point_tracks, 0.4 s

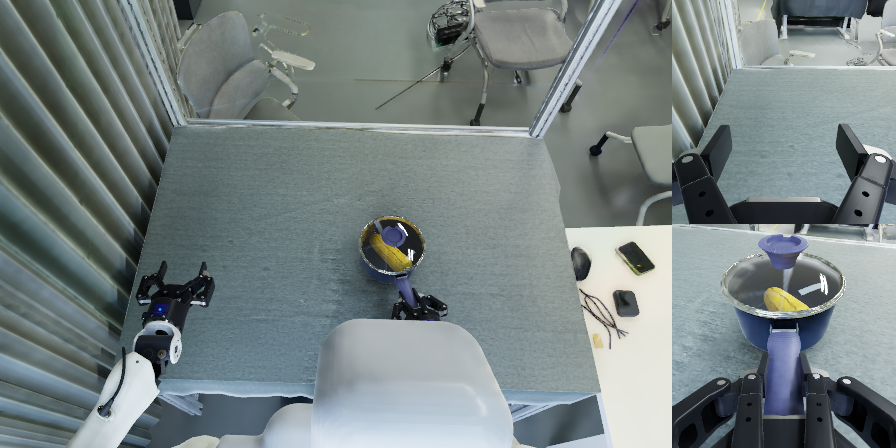R 177 175 1205, -20 -48 85, 97 -21 11, 31. L -322 86 1045, 3 -68 73, 100 3 -2, 82. Camera 1227, 0 -48 -88
0: (425.7, 327.5, 1.102)
1: (398.2, 297.5, 1.202)
2: (418.1, 292.9, 1.207)
10: (169.2, 309.9, 0.958)
11: (208.8, 264.9, 1.044)
12: (161.2, 263.6, 1.046)

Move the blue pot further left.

0: (411.4, 321.0, 1.080)
1: (385.5, 289.8, 1.175)
2: (393.1, 286.9, 1.179)
10: (169.2, 310.0, 0.958)
11: (208.9, 264.9, 1.044)
12: (161.2, 263.6, 1.046)
